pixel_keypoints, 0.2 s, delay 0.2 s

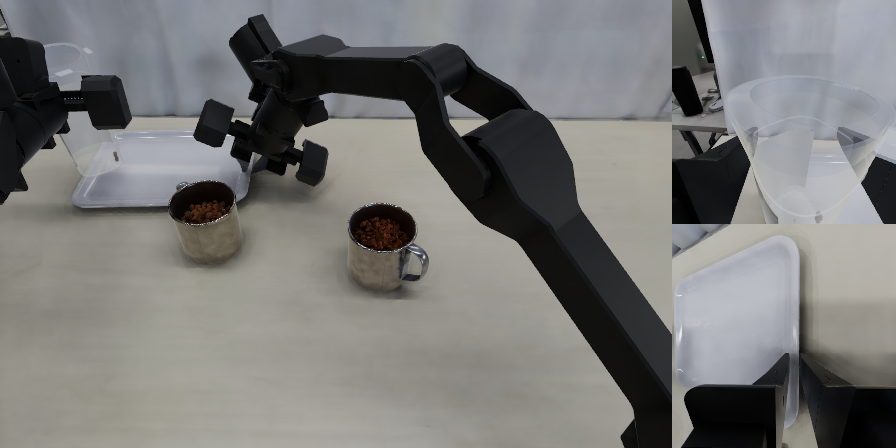R -133 -86 703, -45 37 81, 88 32 34, 7. L -357 -186 611, -7 -59 80, 100 -4 6, 69. Camera 465, 1 -70 -71

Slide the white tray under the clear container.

R441361508408419508420426505 L194348500262292499210295501
